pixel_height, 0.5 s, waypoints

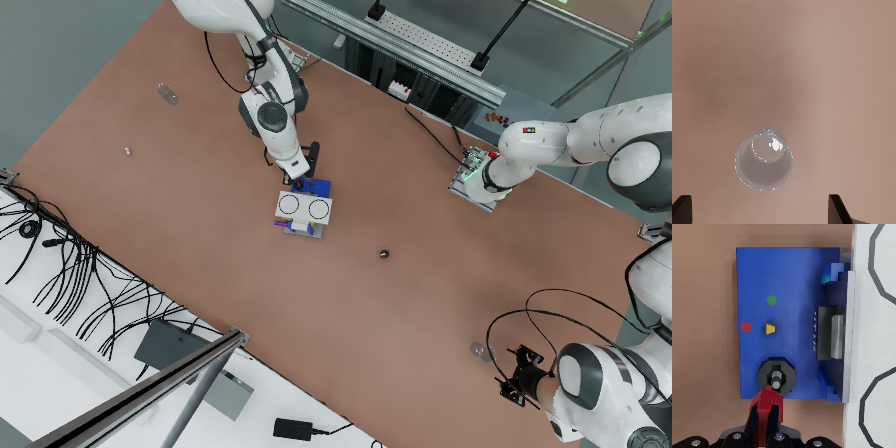R -160 854 349, -3 100 0, -18 0 -98, 9. L 504 820 -276, 0 100 0, -52 0 -86, 89. Camera 971, 0 98 19, 100 1 0

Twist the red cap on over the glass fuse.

R296178110500500497491 L503365150500499500501
